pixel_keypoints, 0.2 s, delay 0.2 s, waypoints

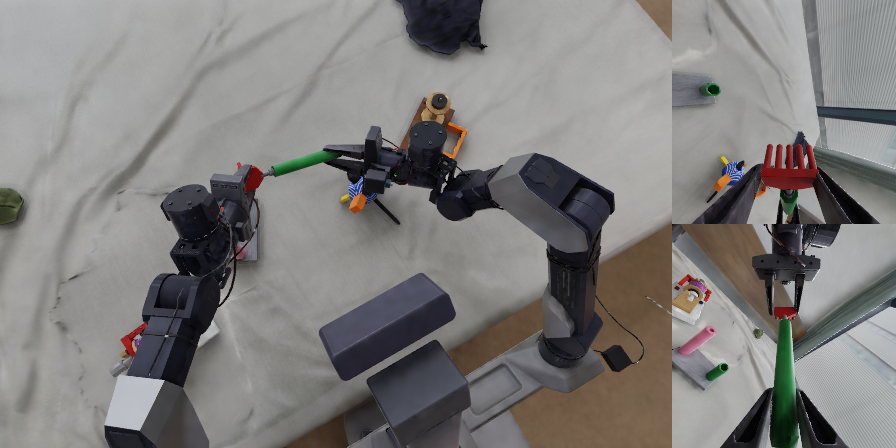R -10 -125 803, -96 -19 19, 1 -73 -68, 20. L -150 -74 746, 15 -67 73, 0 -74 -67, 44. Camera 1070, 0 -21 -98

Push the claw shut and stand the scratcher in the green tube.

R558417496492422507492377485 L391506504413427524415442484
